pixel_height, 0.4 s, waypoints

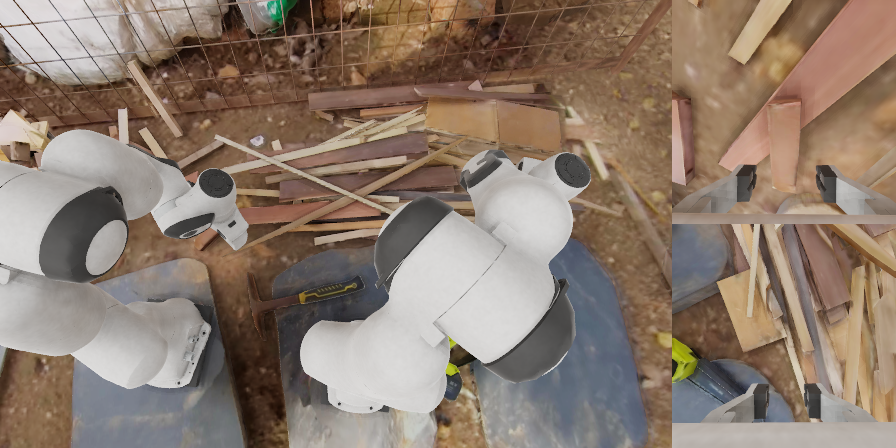R 418 918 244, 1 100 0, 29 0 96, 31. L -332 1030 238, -29 95 -10, 69 14 -71, 51. Camera 1098, 0 97 23, 100 0 0

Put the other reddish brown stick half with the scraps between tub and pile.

R505212180500500500501 L214227043499499500501
